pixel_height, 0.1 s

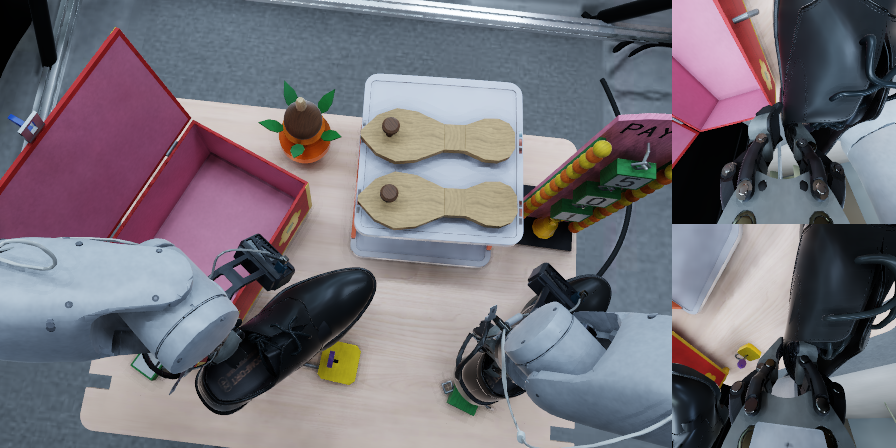R 223 822 18, -4 100 8, 70 9 -71, 7. L -142 727 23, 1 100 -10, 72 -7 -69, 6. Camera 943, 0 97 24, 100 0 0

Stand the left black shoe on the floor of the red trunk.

R472346117500503501493 L213334227502496500494
